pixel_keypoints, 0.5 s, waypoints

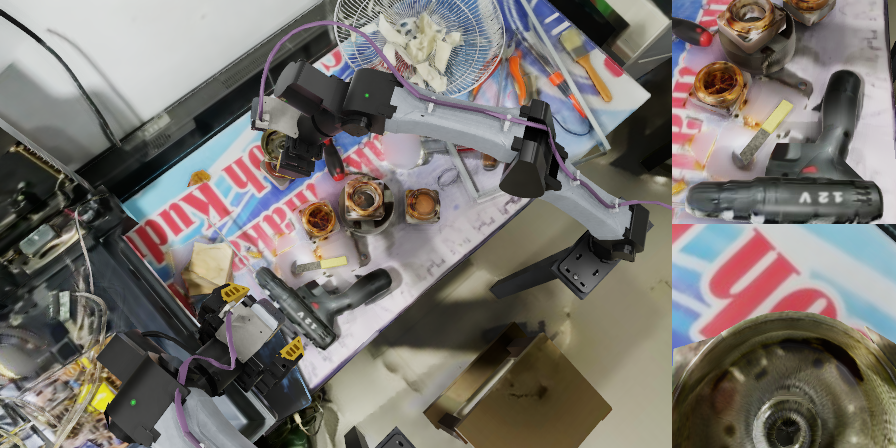R -90 -144 918, -57 15 81, 9 -96 25, 78. L -96 133 727, 54 -43 73, 73 66 -15, 92. Camera 958, 1 -26 -97

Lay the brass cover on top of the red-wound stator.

R480360514444427514449356512 L370724503463682492404598498
